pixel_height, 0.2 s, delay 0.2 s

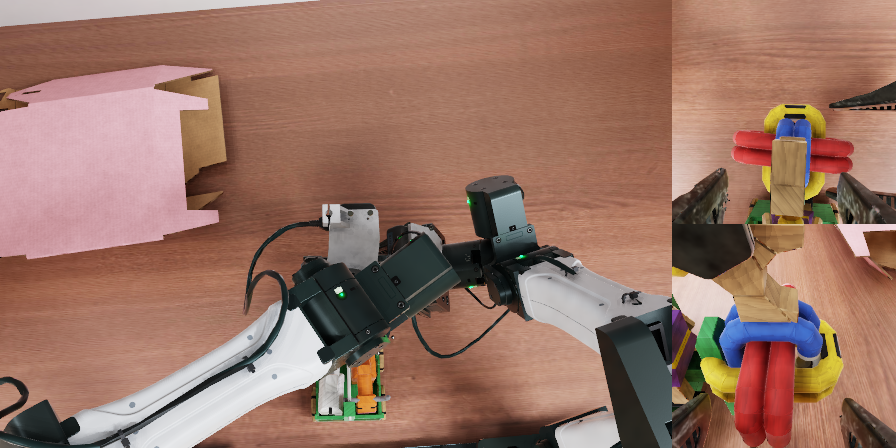R 41 808 208, -91 40 -1, 0 2 100, 63. L -1 728 193, -7 86 50, 100 6 3, 49. Camera 909, -1 94 33, 100 1 0

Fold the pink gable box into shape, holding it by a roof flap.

R376280099499499499507 L338257238501493488501
